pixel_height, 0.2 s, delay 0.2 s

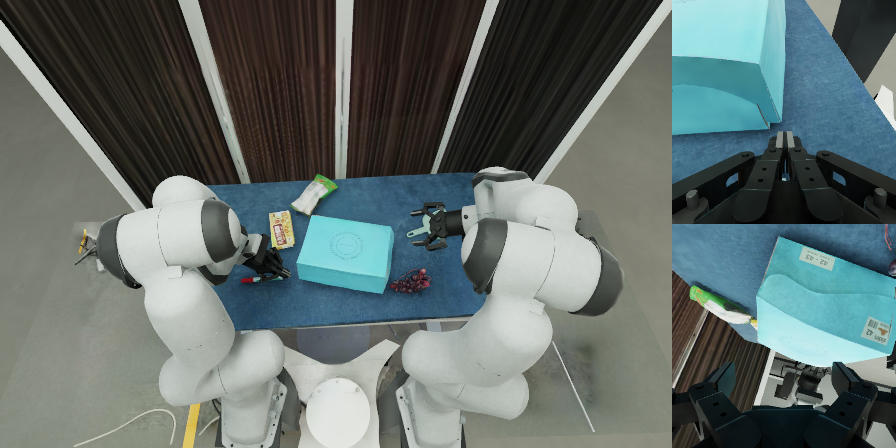R 237 967 590, -85 50 16, -3 26 -96, 85. L -171 1101 500, 70 70 -13, -18 -1 -98, 1. Camera 1164, 0 85 53, 100 0 0

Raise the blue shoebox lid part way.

R414228197500500500501 L295278027500500500499
